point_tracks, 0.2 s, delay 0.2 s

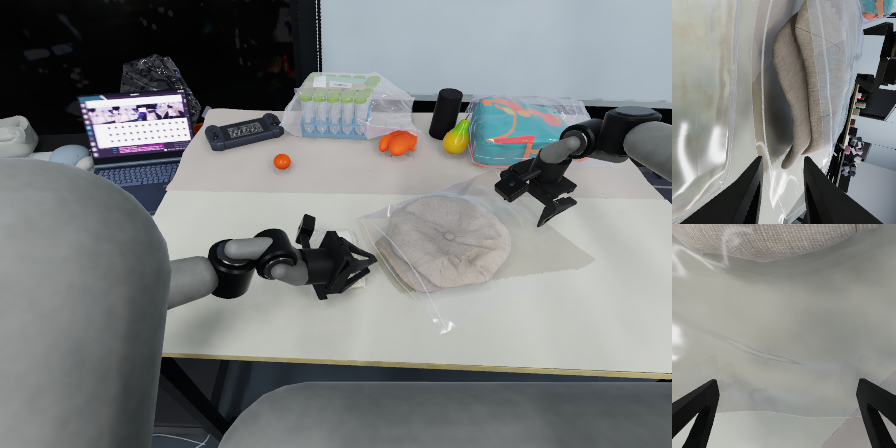R 405 -34 712, -1 69 73, -44 -66 61, 89. L 55 71 589, 83 4 56, 39 -75 -53, 26. Base. Camera 519, 0 -70 -72
0: (551.5, 162.4, 0.625)
1: (545.4, 225.1, 0.679)
2: (505.4, 193.1, 0.746)
10: (307.7, 266.4, 0.522)
11: (372.7, 255.0, 0.577)
12: (361.4, 272.8, 0.601)
base: (0.000, 0.000, 0.000)

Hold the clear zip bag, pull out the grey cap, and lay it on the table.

0: (550.4, 164.1, 0.628)
1: (545.1, 226.6, 0.681)
2: (504.9, 194.7, 0.749)
10: (307.6, 266.5, 0.522)
11: (372.7, 255.1, 0.577)
12: (361.4, 272.9, 0.601)
